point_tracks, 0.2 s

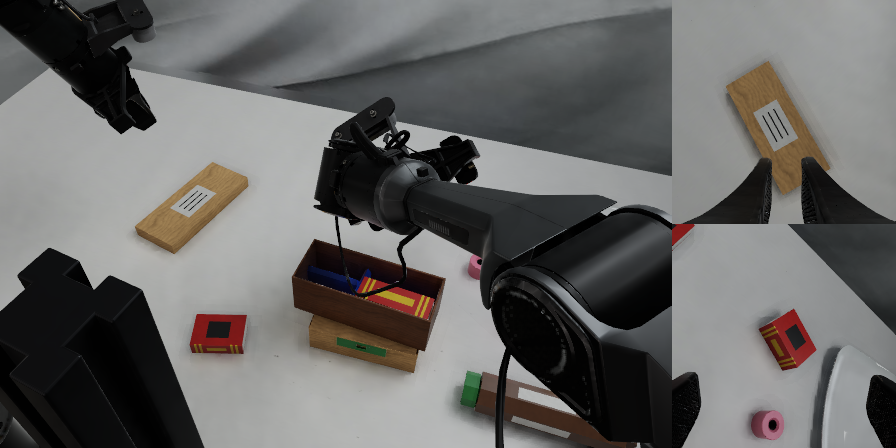R 113 -47 699, 46 -3 89, 79 -45 -43, 89. L -235 -134 689, 32 40 86, 47 72 -51, 15. Camera 616, 0 -70 -72
0: (391.9, 182.3, 0.592)
1: (391.6, 206.1, 0.722)
2: (468.1, 163.8, 0.675)
10: (69.7, 46.8, 0.586)
11: (146.0, 122.3, 0.680)
12: (137.3, 104.2, 0.698)

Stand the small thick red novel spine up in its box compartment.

0: (404.2, 173.3, 0.613)
1: (401.6, 186.6, 0.744)
2: (484.0, 172.2, 0.691)
10: (69.6, 46.9, 0.586)
11: (146.0, 122.2, 0.680)
12: (137.4, 104.3, 0.698)
